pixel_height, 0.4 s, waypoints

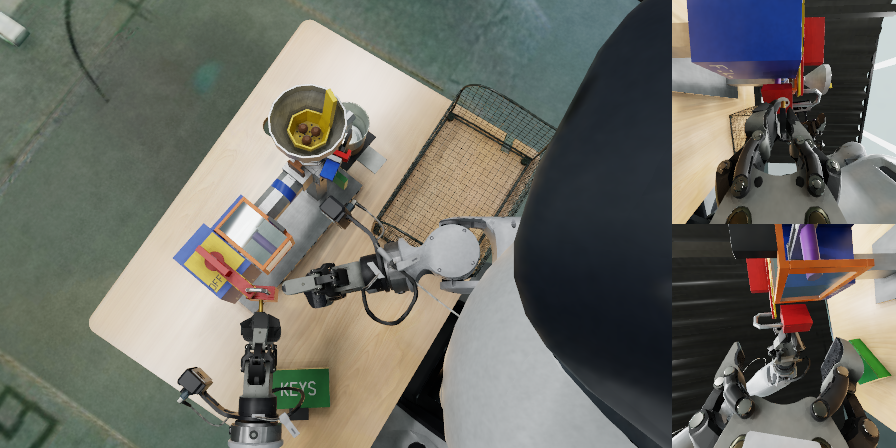R -64 847 69, -96 21 -19, 20 98 4, 109. L -116 865 25, 1 2 100, 2 -100 2, 7. Camera 1107, 0 98 20, 100 0 0

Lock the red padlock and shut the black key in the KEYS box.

R276295256500500500499 L261321240500499500493
